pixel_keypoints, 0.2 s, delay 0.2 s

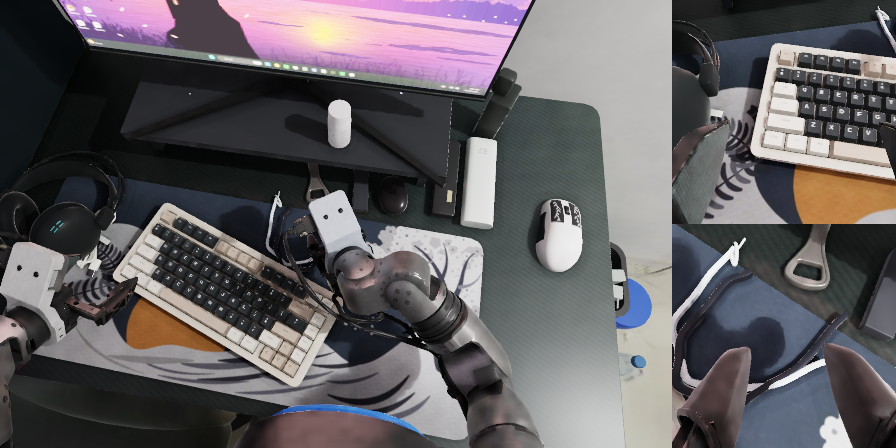R -14 13 660, -32 -36 88, 90 -40 16, 41. L -298 61 560, 28 -45 85, 94 32 -14, 82. Camera 670, 0 -37 -93

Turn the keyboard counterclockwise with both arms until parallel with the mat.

R525590481474549480505522481 L211637546320575544250539542
